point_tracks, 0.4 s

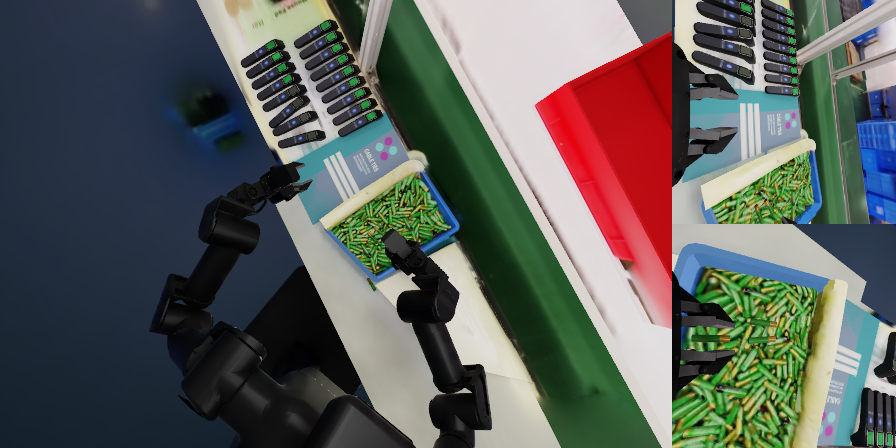R 173 65 1149, -27 -28 92, 69 -73 -2, 30. L -91 -135 1062, 62 -35 70, 44 90 7, 38. Camera 1215, 0 -5 -100
0: (412.5, 260.7, 1.038)
1: (388.4, 251.8, 1.149)
2: (399.9, 239.7, 1.148)
10: (270.8, 187.6, 0.977)
11: (307.5, 184.6, 1.064)
12: (298.1, 165.4, 1.060)

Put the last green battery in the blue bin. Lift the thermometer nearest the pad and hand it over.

0: (408.4, 264.8, 1.023)
1: (384.0, 262.8, 1.139)
2: (397.5, 241.0, 1.134)
10: (269.1, 179.8, 0.995)
11: (304.3, 178.8, 1.086)
12: (295.8, 159.6, 1.081)
